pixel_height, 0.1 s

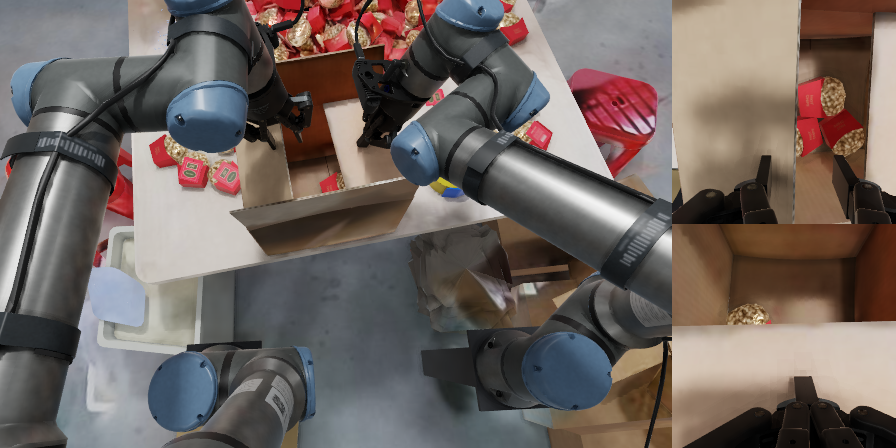R 46 649 395, -42 90 -9, -23 -1 97, 0. L -97 588 365, 16 99 2, 97 -16 19, 43. Camera 879, -1 94 33, 100 1 0

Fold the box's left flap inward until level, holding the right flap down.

R364143227500500499501 L292142278501500497501
